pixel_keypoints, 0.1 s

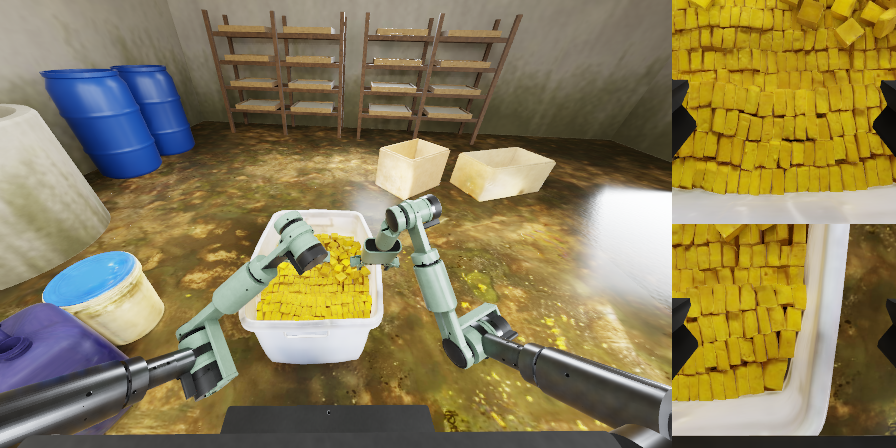R 121 148 772, -1 48 88, 100 1 1, 75. L -96 122 746, -2 37 93, 100 1 1, 75. Base. Camera 1097, 2 -79 -61

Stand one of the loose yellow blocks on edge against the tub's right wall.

R542546500522565500549565500 L466541500 B509497502
